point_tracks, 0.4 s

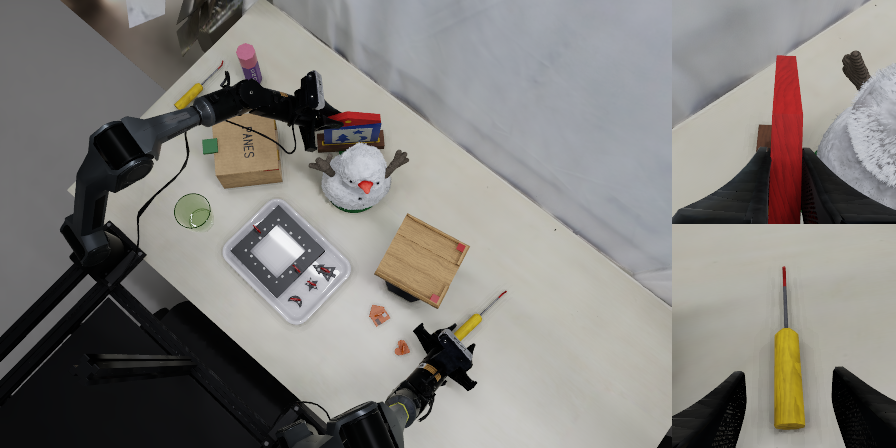R 270 249 1185, 61 -39 69, 66 73 -17, 50. L 0 -228 1192, 81 8 58, 7 97 -23, 16. Camera 1273, 0 -24 -97
0: (433.4, 370.5, 1.102)
1: (449.2, 326.5, 1.191)
2: (471.7, 351.2, 1.178)
10: (288.9, 108.3, 1.123)
11: (336.7, 127.3, 1.188)
12: (335.6, 112.0, 1.197)

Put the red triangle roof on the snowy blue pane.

0: (433.3, 370.5, 1.102)
1: (449.1, 326.5, 1.191)
2: (471.7, 351.2, 1.178)
10: (295.4, 109.8, 1.134)
11: (341.0, 126.3, 1.205)
12: (340.4, 118.0, 1.210)
